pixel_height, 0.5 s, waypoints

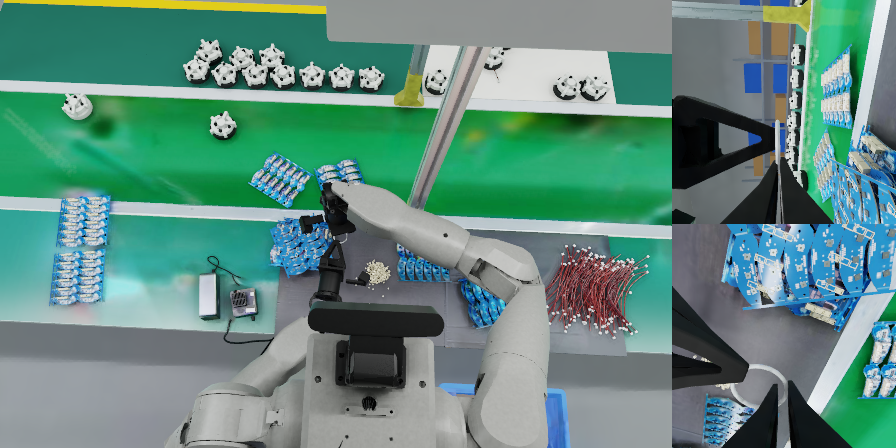R 5 1277 457, 2 100 -8, -26 9 96, 7. L -3 1286 417, 16 7 99, 1 100 -8, 2. Camera 1424, 0 94 35, 100 0 0

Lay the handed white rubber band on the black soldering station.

R339230148500500500512 L336244137500501499498
